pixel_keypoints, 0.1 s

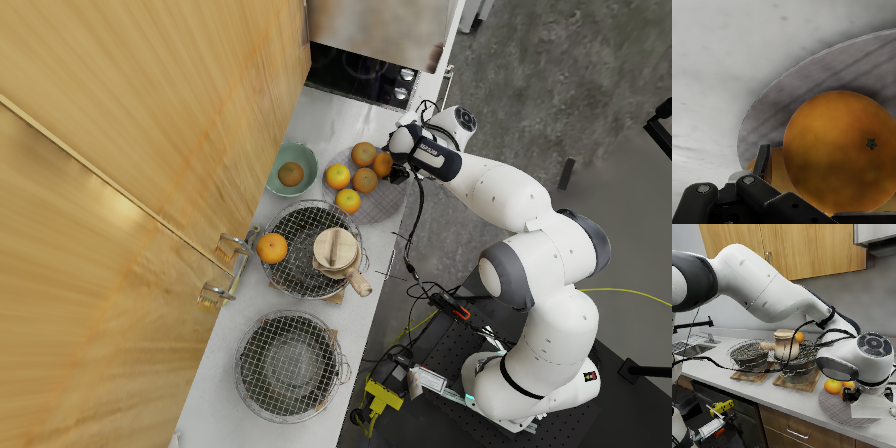R 143 -175 1375, -45 20 87, 0 97 -22, 88. Camera 1510, 0 -27 -96

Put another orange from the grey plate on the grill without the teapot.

R570391508546385507547436507
